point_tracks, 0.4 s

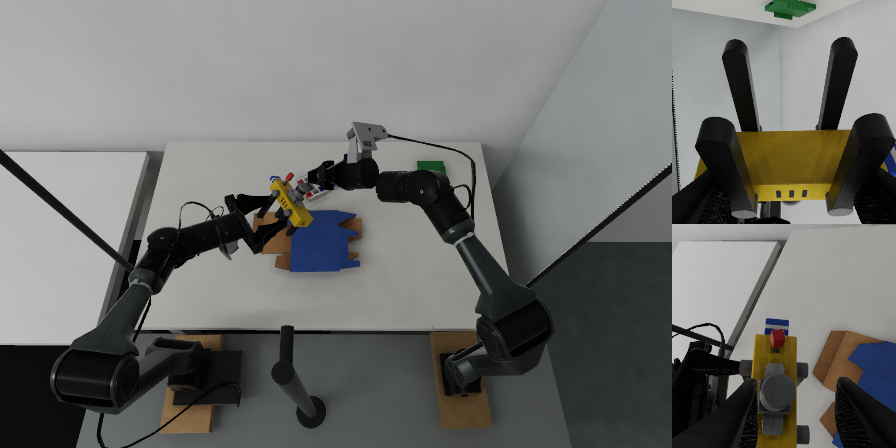R -29 -95 824, -74 -3 67, 67 -10 74, 44. L -134 -24 860, 83 -33 46, -52 -75 41, 68. Camera 1014, 0 -48 -88
0: (368.3, 173.9, 0.744)
1: (310.3, 177.5, 0.801)
2: (332.2, 177.1, 0.848)
10: (218.8, 231.6, 0.805)
11: (263.7, 197.8, 0.878)
12: (282.6, 228.1, 0.842)

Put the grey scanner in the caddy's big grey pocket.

0: (362.5, 179.5, 0.749)
1: (303.9, 185.4, 0.801)
2: (325.1, 186.8, 0.850)
10: (218.9, 231.6, 0.805)
11: (266.6, 202.4, 0.872)
12: (279.5, 223.2, 0.847)
